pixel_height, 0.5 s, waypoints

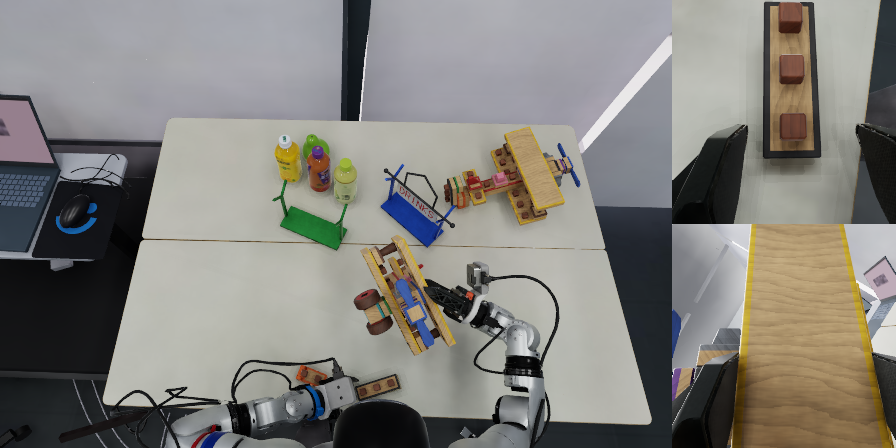R 157 815 271, -88 -30 37, -7 85 52, 63. L 33 1010 94, 79 57 20, 26 -2 -97, 53. Camera 1048, -1 90 44, 100 2 0

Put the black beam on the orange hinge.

R424286233500500500485 L362393018502499502501
